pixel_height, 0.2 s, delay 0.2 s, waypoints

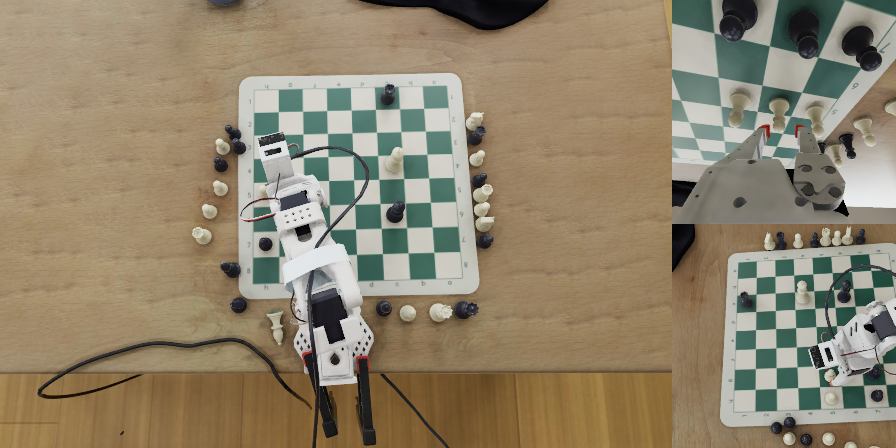R -68 675 195, -13 90 41, -96 -1 -27, 23. Camera 715, 1 98 21, 100 -1 0

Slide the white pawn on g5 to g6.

R286190038499501500501
